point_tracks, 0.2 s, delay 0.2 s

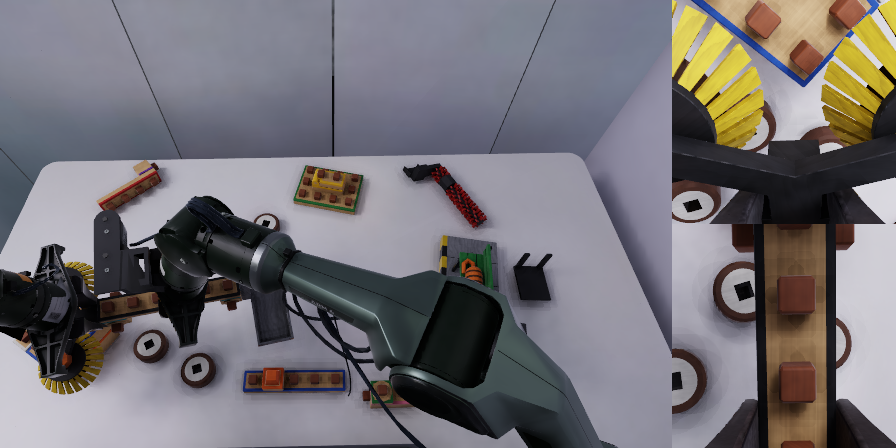R -228 101 598, -41 40 82, -23 -92 33, 31. L -346 128 594, 10 33 94, -23 -91 34, 28. Camera 704, 0 -55 -83
0: (184.3, 268.6, 0.500)
1: (176.6, 313.1, 0.590)
2: (173.0, 277.9, 0.607)
10: (21.1, 302.2, 0.481)
11: (88.8, 299.0, 0.602)
12: (90.0, 332.4, 0.586)

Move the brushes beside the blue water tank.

0: (184.6, 269.1, 0.500)
1: (176.5, 303.1, 0.595)
2: (175.1, 289.0, 0.602)
10: (21.7, 303.1, 0.483)
11: (89.0, 294.8, 0.606)
12: (90.6, 338.4, 0.585)
